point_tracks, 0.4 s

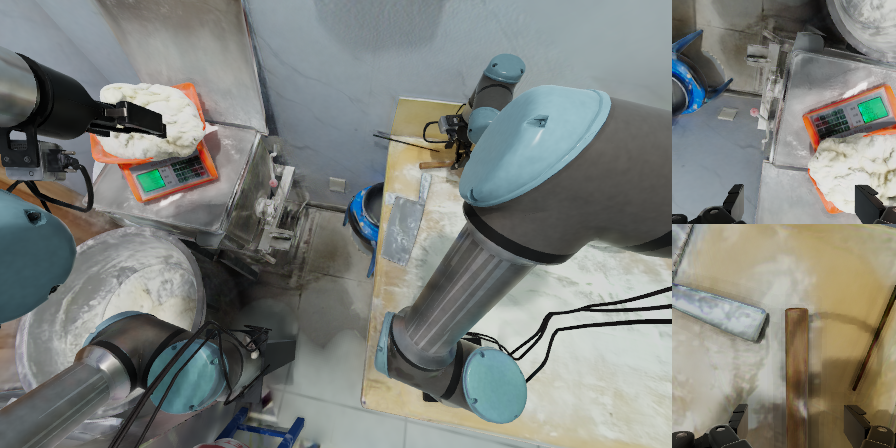R 368 -212 858, 2 39 92, -6 -92 39, 77. L -324 -151 436, 1 -11 99, -100 -2 1, 88. Camera 767, -2 -38 -92
0: (467.5, 131.1, 0.748)
1: (454.8, 170.4, 0.840)
2: (447.8, 145.5, 0.877)
10: (59.9, 106.9, 0.316)
11: (103.7, 130.4, 0.436)
12: (169.5, 131.8, 0.435)

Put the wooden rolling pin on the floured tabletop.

0: (463.2, 136.8, 0.775)
1: (450.2, 170.6, 0.872)
2: (445.7, 153.3, 0.898)
